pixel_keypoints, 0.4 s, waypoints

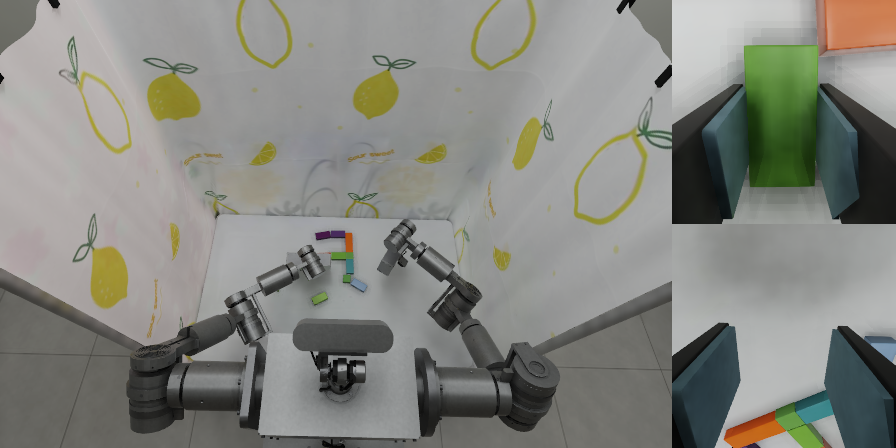R 191 142 1378, -8 47 88, -52 73 -44, 40. L -94 162 1455, 0 28 96, 100 3 -1, 27. Camera 1360, 2 -50 -87

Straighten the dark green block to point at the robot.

R559538500555551498549567501 L473555500480563500470563500
